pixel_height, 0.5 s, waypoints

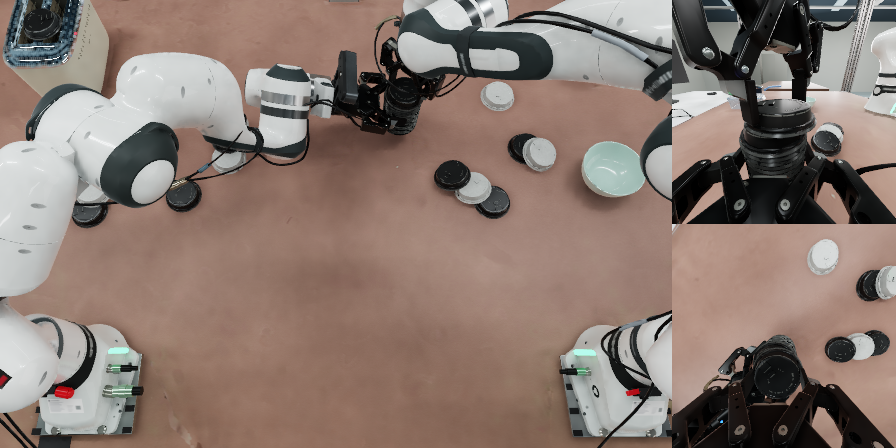R 139 867 641, -5 100 -2, 73 2 -68, 74. L 145 932 649, 98 22 1, 1 0 -100, 84. Camera 1034, -1 93 36, 100 1 0

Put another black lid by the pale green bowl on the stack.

R405088170502503495460 L404107101500500500489
